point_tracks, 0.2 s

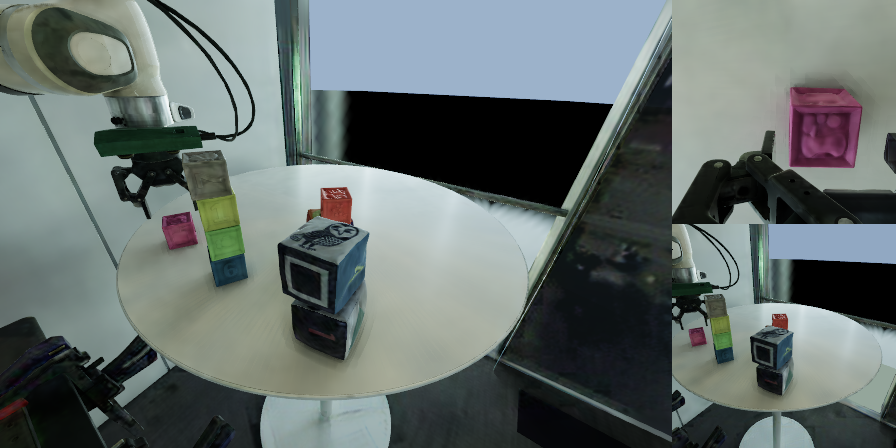R -335 -24 533, -3 87 50, -87 23 -44, 80. Camera 324, 3 -87 -49
0: (154.9, 154.0, 0.474)
1: (200.1, 207.6, 0.555)
2: (144.7, 217.6, 0.511)

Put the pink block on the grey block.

0: (156.4, 153.9, 0.475)
1: (201.2, 207.5, 0.556)
2: (145.9, 217.3, 0.512)
